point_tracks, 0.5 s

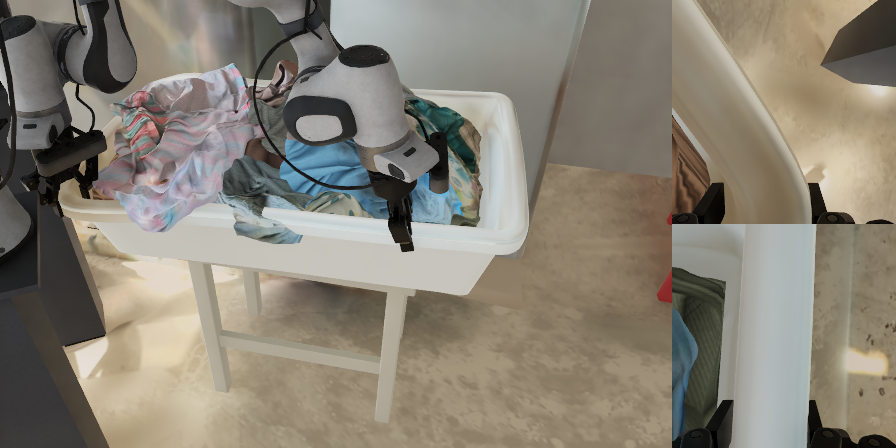R 126 22 1037, 26 74 62, -12 67 -74, 46. L -508 -37 1136, -2 78 63, -66 46 -59, 54. Camera 901, 1 -76 -65
0: (394.5, 183.2, 0.962)
1: (408.2, 223.9, 1.061)
2: (407.1, 249.5, 1.012)
10: (55.3, 151.6, 1.060)
11: (54.6, 213.4, 1.114)
12: (90.2, 196.4, 1.157)

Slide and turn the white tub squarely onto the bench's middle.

0: (407.3, 163.8, 0.973)
1: (421.3, 211.5, 1.059)
2: (421.0, 222.3, 1.039)
10: (71.3, 137.4, 1.077)
11: (80.7, 193.8, 1.145)
12: (95.6, 186.3, 1.164)
